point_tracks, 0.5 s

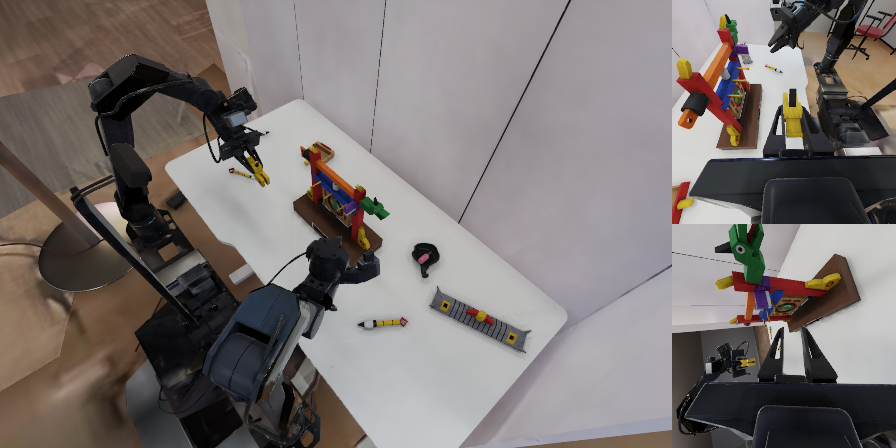R 7 47 824, 22 -47 86, 12 88 45, 24. L -201 -142 894, 59 79 -16, -77 49 -41, 21. Camera 900, 0 -57 -82
0: (326.6, 274.8, 0.721)
1: (338.0, 235.8, 0.814)
2: (340.2, 252.4, 0.834)
10: (229.8, 131.4, 0.913)
11: (248.5, 170.9, 0.885)
12: (262.8, 163.9, 0.902)

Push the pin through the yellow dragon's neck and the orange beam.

0: (352.3, 283.5, 0.712)
1: (359.3, 249.8, 0.816)
2: (363.9, 266.7, 0.828)
10: (246.7, 114.9, 0.964)
11: (269.5, 148.9, 0.938)
12: (275.8, 145.6, 0.946)
